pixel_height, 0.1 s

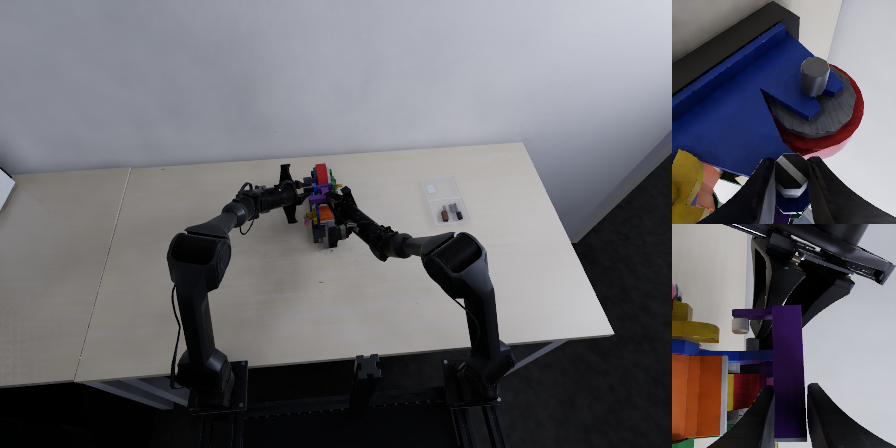R -24 851 628, -62 17 76, -3 -98 19, 16. L -97 874 678, 56 54 62, -9 -71 70, 19. Camera 1005, -1 84 54, 100 1 0

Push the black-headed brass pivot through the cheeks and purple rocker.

R330202146514501502484 L305190131500500500481
